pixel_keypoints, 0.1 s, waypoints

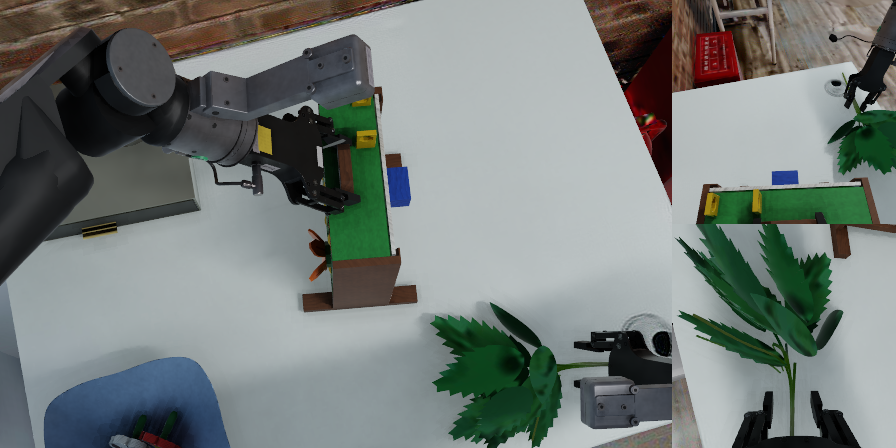R 282 158 935, -48 0 88, 1 -100 1, 35. L 5 -53 810, 64 17 75, 9 95 -29, 52. Camera 980, 0 -29 -96

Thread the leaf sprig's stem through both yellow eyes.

R838736504749744503749677503 L417373500508457503503378497
